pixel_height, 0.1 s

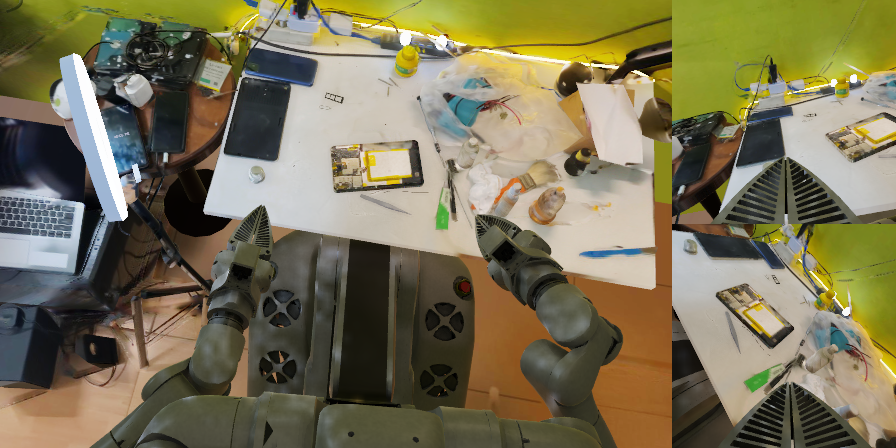R 278 1056 417, -20 65 73, 66 -47 59, 0. L -129 1071 437, 14 36 92, 96 19 -22, 0. Camera 1215, 1 93 36, 100 -1 0

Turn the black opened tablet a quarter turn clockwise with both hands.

R472198168489471479500 L271207134499501498500
